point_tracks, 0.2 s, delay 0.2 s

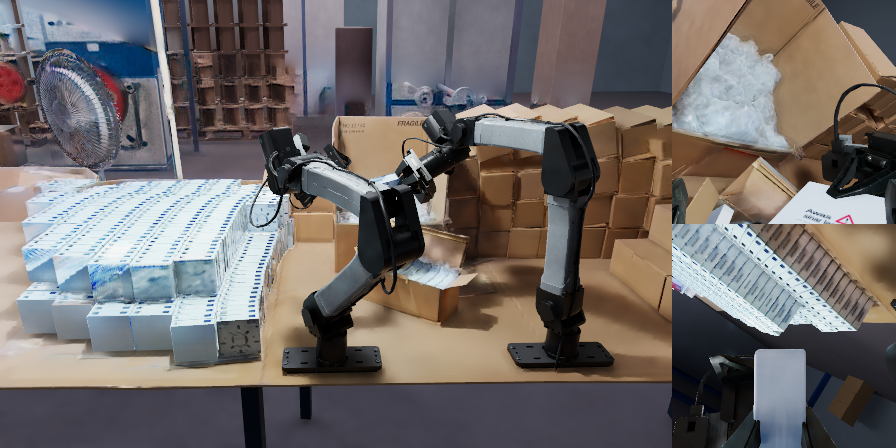R 127 -80 1235, -86 51 5, 42 77 -48, 19. L -10 -112 1209, 54 -15 83, 64 -57 -52, 98. Camera 664, 0 -93 -37
0: (436.0, 162.8, 1.230)
1: (386.8, 183.1, 1.245)
2: (394.8, 195.6, 1.226)
10: (300.1, 178.5, 1.110)
11: (348.6, 157.9, 1.179)
12: (315.5, 190.0, 1.240)

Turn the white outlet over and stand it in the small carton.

0: (437.2, 157.9, 1.178)
1: (397.6, 192.5, 1.228)
2: (402.7, 198.7, 1.220)
10: (289.0, 169.0, 1.121)
11: (336.1, 164.3, 1.209)
12: (295.7, 191.4, 1.249)
